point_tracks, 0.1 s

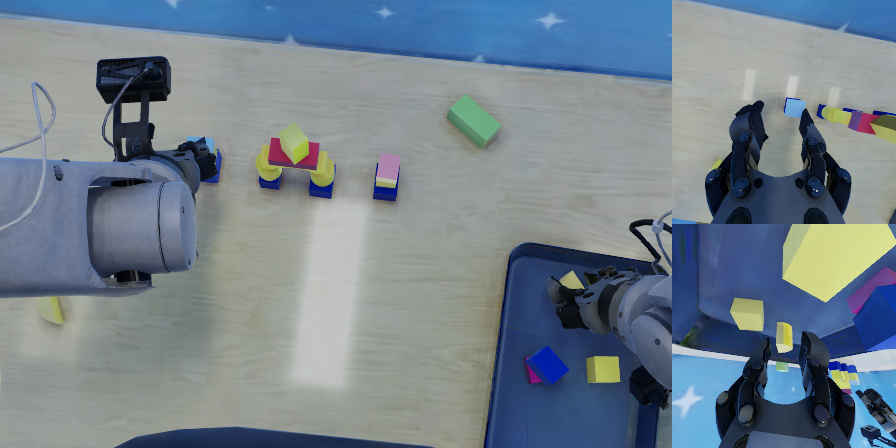R 277 76 1000, -18 -7 98, -87 49 -12, 39. L -177 -83 954, -3 -36 93, 100 -7 0, 45. Camera 1020, 0 -23 -97
0: (626.2, 306.6, 0.882)
1: (594.9, 277.0, 1.003)
2: (552.5, 302.3, 0.996)
10: (158.8, 183.5, 0.843)
11: (206.1, 147.1, 0.954)
12: (147.5, 151.2, 0.954)

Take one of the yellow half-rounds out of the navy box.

0: (622.6, 306.1, 0.889)
1: (587.4, 279.2, 1.010)
2: (554.1, 299.3, 1.004)
10: (148.8, 206.5, 0.836)
11: (186.4, 163.9, 0.950)
12: (125.4, 186.8, 0.948)
